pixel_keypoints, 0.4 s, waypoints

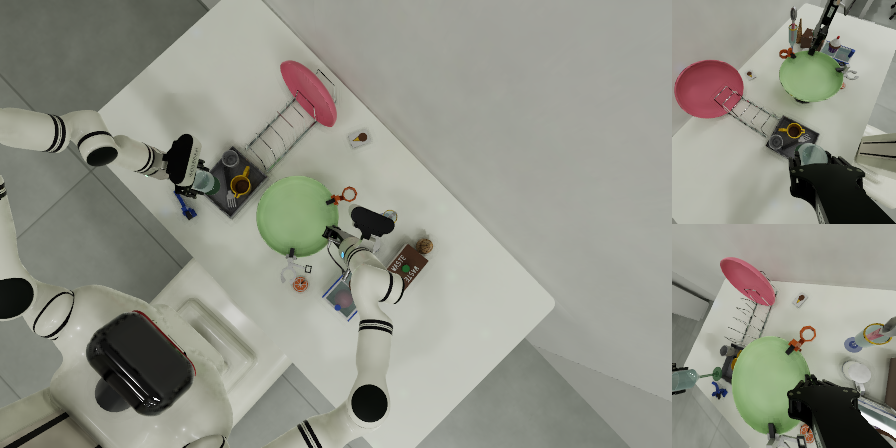R -1 16 1235, -25 -29 92, 87 35 35, 4. L -313 -100 1191, 30 13 95, -21 98 -6, 49. Camera 1354, 1 -7 -100

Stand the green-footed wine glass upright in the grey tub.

R513535500496508501503511499 L331413503361450503366414502
